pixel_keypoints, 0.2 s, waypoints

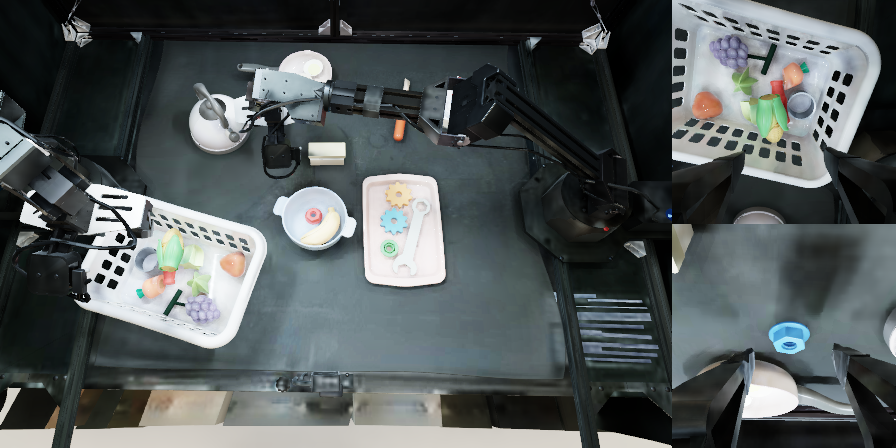R -107 -222 875, 0 -5 100, -100 7 0, 50. L -313 11 632, 0 35 94, -100 -4 1, 62. Camera 784, 0 -35 -94

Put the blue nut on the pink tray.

R440306489466326491429329490 L245462500261509500319512500
